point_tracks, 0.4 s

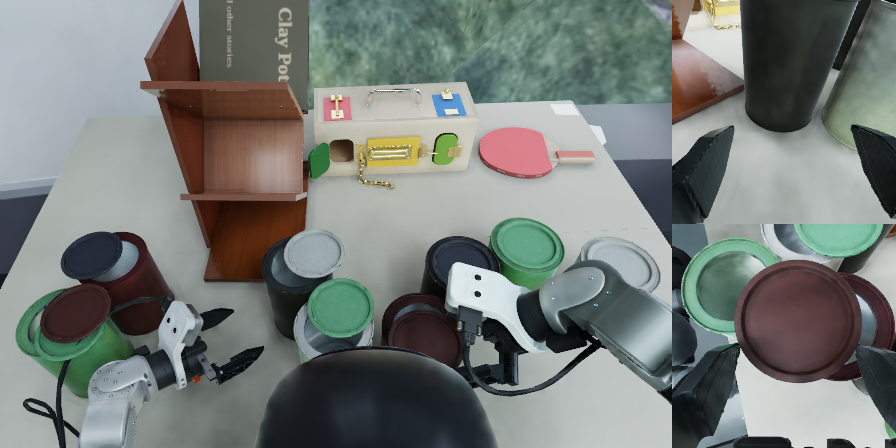R 131 140 531, -61 42 67, 23 -72 66, 79. L -135 154 666, 77 -29 56, 62 50 -60, 81. Camera 674, -3 -65 -76
0: (545.9, 316.6, 0.450)
1: (446.9, 387.2, 0.498)
2: (452.7, 309.9, 0.563)
10: (159.9, 370.0, 0.598)
11: (260.8, 354.5, 0.635)
12: (225.5, 309.5, 0.696)

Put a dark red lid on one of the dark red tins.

0: (554.6, 296.5, 0.469)
1: (459.5, 365.0, 0.520)
2: (463.4, 295.0, 0.582)
10: (159.8, 370.0, 0.598)
11: (260.7, 354.5, 0.635)
12: (225.4, 309.5, 0.696)
